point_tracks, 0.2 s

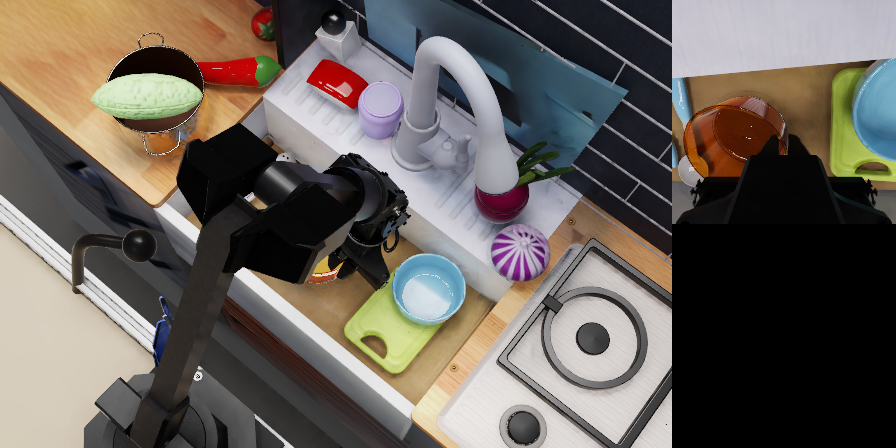R 9 41 955, -21 41 89, 69 71 -16, 7. Camera 861, 0 -35 -94
0: (372.3, 216.1, 0.848)
1: (335.3, 254.0, 0.957)
2: (352.8, 272.2, 0.953)

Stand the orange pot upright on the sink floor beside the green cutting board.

0: (371.2, 217.3, 0.851)
1: (329.4, 250.7, 0.960)
2: (356.4, 278.8, 0.953)
